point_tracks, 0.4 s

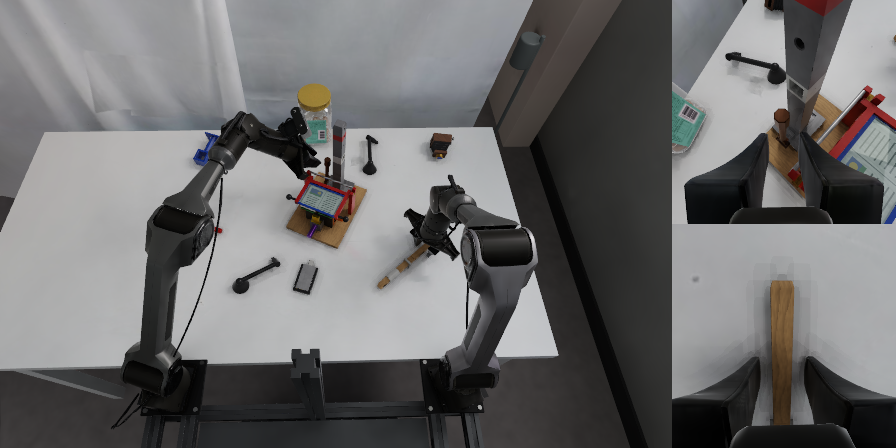R 229 58 1048, -2 50 87, 65 67 -37, 34. L -58 -165 1022, 63 14 76, 34 83 -44, 25. Camera 951, 1 -50 -87
0: (436.1, 223.4, 0.944)
1: (417.5, 239.5, 1.058)
2: (433.0, 254.1, 1.038)
10: (277.3, 144.1, 0.931)
11: (315.7, 164.9, 1.012)
12: (310.1, 151.4, 1.032)

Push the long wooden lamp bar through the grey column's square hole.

0: (436.1, 223.2, 0.944)
1: (422.4, 244.0, 1.051)
2: (428.0, 249.3, 1.044)
10: (277.3, 144.3, 0.931)
11: (315.7, 165.0, 1.012)
12: (310.1, 151.6, 1.032)
